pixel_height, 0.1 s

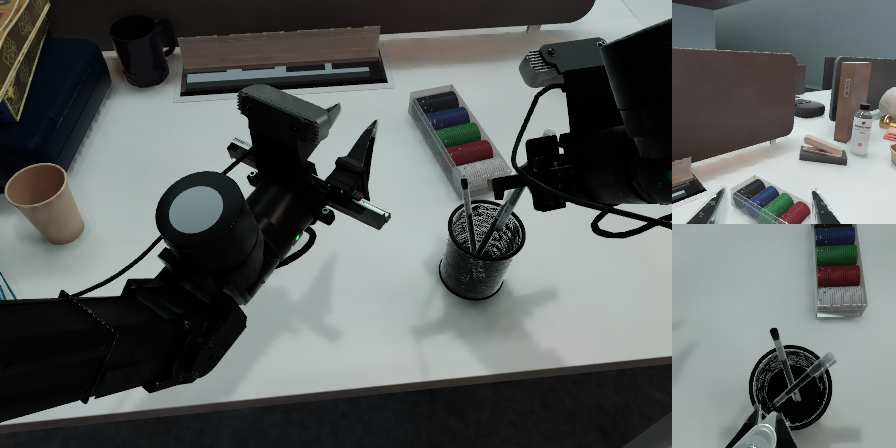R 183 375 357, -26 73 64, 95 8 30, 8. L 13 347 393, 56 -18 81, 82 -4 -57, 40. Camera 605, 0 79 62, 100 0 0

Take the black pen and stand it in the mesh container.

R517164222498500501492 L350125258500500500501
